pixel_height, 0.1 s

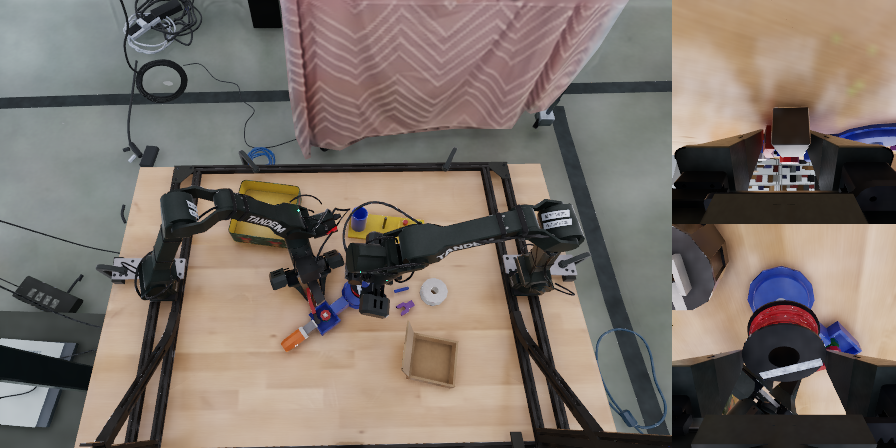R 68 904 284, -33 94 4, -12 0 -99, 65. L -56 1005 284, 26 69 -68, 93 0 36, 40. Camera 1019, 0 90 43, 100 0 0

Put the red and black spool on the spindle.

R360282109501502500460 L314294015500500500460
